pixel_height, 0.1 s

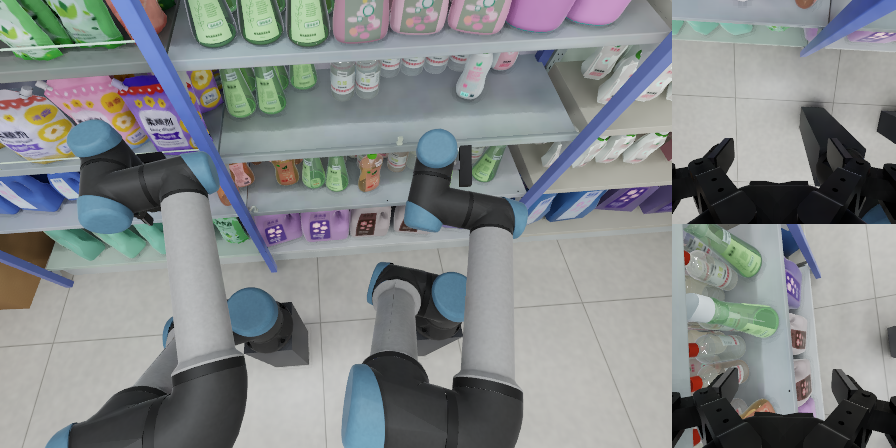R 252 772 522, 24 91 34, -4 36 -93, 85. L -428 728 389, 0 100 -2, 99 0 12, 85. Camera 1029, -2 89 45, 100 2 0

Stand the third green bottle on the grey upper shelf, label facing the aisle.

R434182243522535507500 L149230301500479501500
